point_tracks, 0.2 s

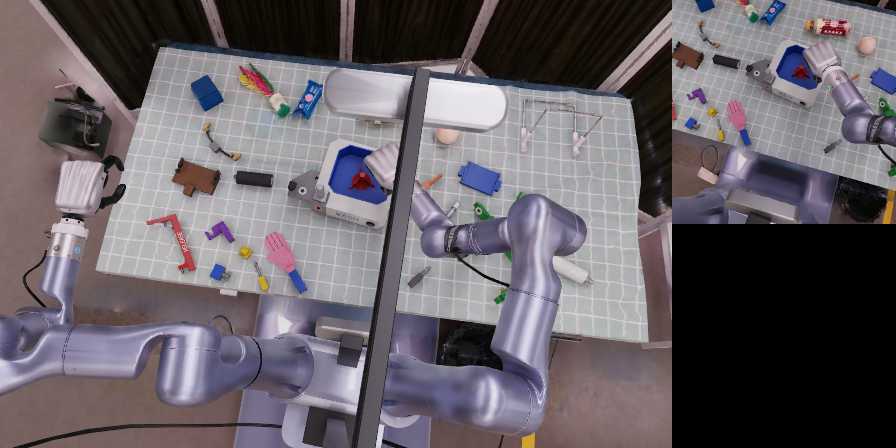R 102 -103 1106, -28 40 87, -54 -82 20, 29, tips -28 94 112, -47 118 137, -41 79 80, -55 82 68, -71 77 58. L -438 -95 960, 48 -21 85, 5 -96 -26, 27, tips 9 101 120, 30 119 148, 33 77 94, 46 80 80, 63 78 73. Camera 1177, 0 -28 -96
0: (399.7, 153.6, 1.002)
1: (385.1, 188.8, 1.102)
2: (373.5, 172.1, 1.111)
3: (-0.028, 0.094, 0.112)
4: (-0.047, 0.118, 0.137)
5: (-0.041, 0.079, 0.080)
6: (-0.055, 0.082, 0.068)
7: (-0.071, 0.077, 0.058)
10: (65.5, 185.9, 0.858)
11: (121.6, 166.5, 0.954)
12: (123.2, 189.1, 0.966)
13: (0.009, 0.101, 0.120)
14: (0.030, 0.119, 0.148)
15: (0.033, 0.077, 0.094)
16: (0.046, 0.080, 0.080)
17: (0.063, 0.078, 0.073)

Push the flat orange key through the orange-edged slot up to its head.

0: (409.2, 155.0, 1.004)
1: (400.8, 187.9, 1.110)
2: (386.8, 169.5, 1.120)
4: (-0.047, 0.117, 0.137)
10: (65.7, 186.0, 0.858)
11: (121.6, 165.2, 0.953)
12: (123.3, 190.5, 0.967)
